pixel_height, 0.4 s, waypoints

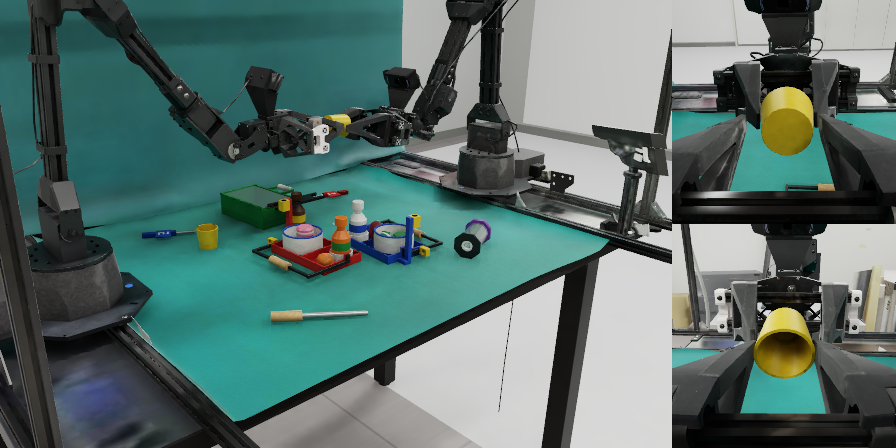R 16 235 1152, -74 -19 -64, -65 -1 76, 39. L -16 230 1128, 76 -5 65, 65 0 -76, 49. Camera 463, 0 35 94, 100 0 0

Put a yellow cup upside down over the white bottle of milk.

R345125229500500500490 L328125234500500500475
